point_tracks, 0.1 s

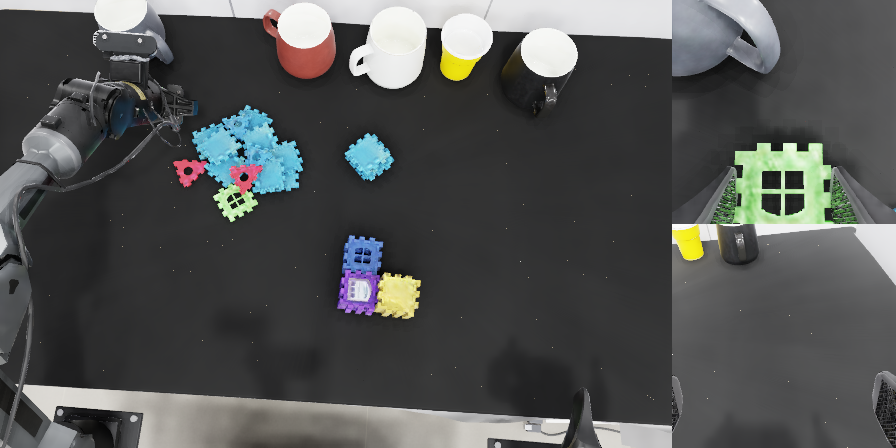R 302 191 566, 19 -72 67, 97 22 -5, 100. L -261 -188 845, 6 -26 96, 99 11 -3, 49. Camera 798, 0 -28 -96
0: (658.5, 545.8, 0.485)
1: (576.7, 400.5, 0.569)
2: (695.9, 428.5, 0.563)
10: (129.2, 103.5, 0.729)
11: (185.0, 101.5, 0.844)
12: (140.0, 96.7, 0.846)

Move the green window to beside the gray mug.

0: (658.3, 545.8, 0.486)
1: (576.7, 400.5, 0.569)
2: (696.0, 428.6, 0.563)
10: (133.0, 109.4, 0.752)
11: (185.5, 105.9, 0.866)
12: (145.3, 100.7, 0.868)
